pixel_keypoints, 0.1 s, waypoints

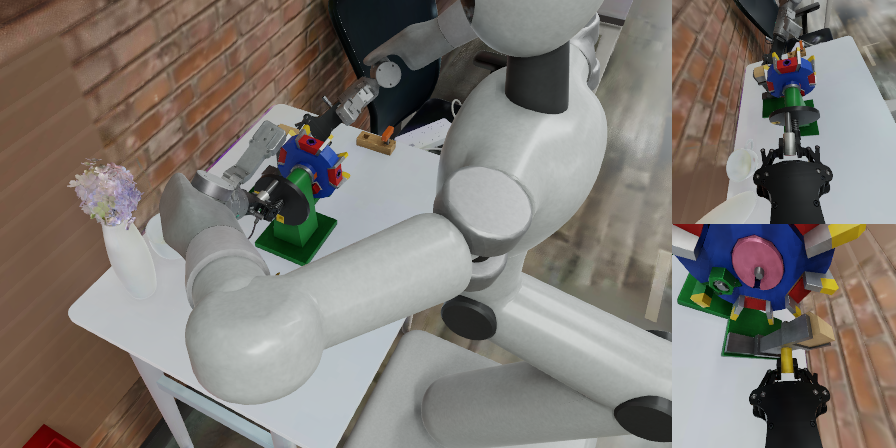R -85 -186 1381, -77 63 10, -63 -72 -30, 20. L -144 -42 1097, 18 -6 98, 86 49 -13, 22. Camera 983, 0 -68 -73

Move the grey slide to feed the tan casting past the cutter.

R503333500467387498462377502 L413481501439481502430473499
